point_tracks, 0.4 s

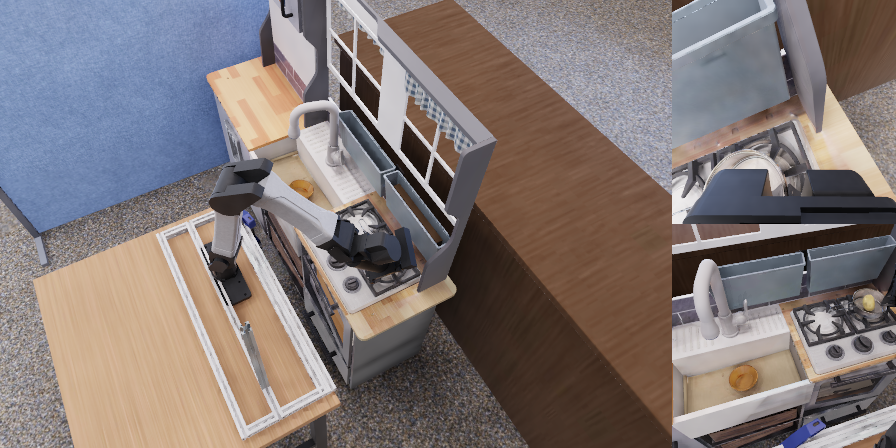R 126 118 1335, 63 19 75, 15 92 -36, 5. Camera 1209, 0 -56 -83
0: (357.4, 264.6, 1.244)
1: (385.1, 266.2, 1.339)
2: (386.9, 275.6, 1.330)

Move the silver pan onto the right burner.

0: (361.3, 267.3, 1.245)
1: (389.4, 269.7, 1.338)
2: (390.8, 277.3, 1.330)
